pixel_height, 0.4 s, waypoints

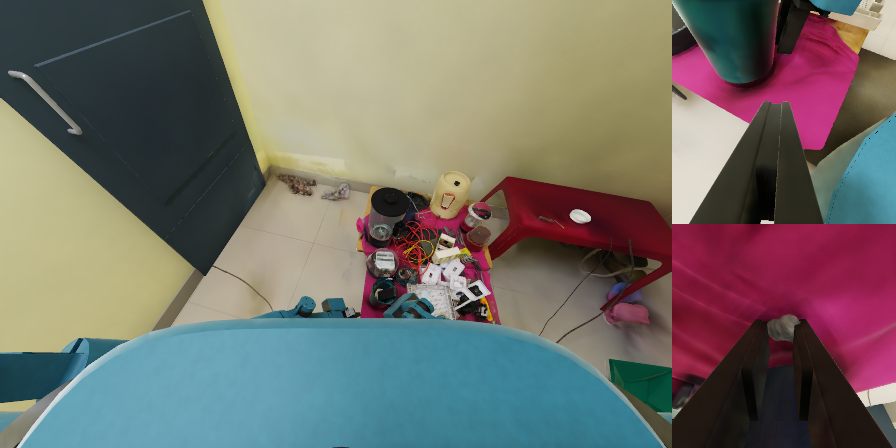R 249 1073 312, -20 95 25, -78 0 -63, 14. L 87 999 264, 75 62 24, 30 0 -95, 0. Base. Camera 1095, 0 80 60, 100 0 0

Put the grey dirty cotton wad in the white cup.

R391308036500500500499 B500500500
